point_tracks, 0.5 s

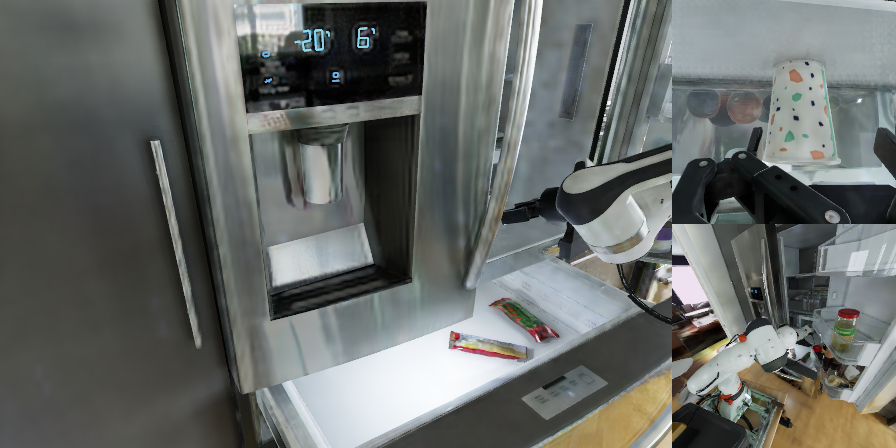R 387 -26 1002, -50 9 86, -82 27 -50, 88. Camera 501, -3 -90 -43
0: (551.9, 206.2, 0.899)
1: (517.8, 206.8, 1.030)
2: (488.6, 218.8, 0.975)

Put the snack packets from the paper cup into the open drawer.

done
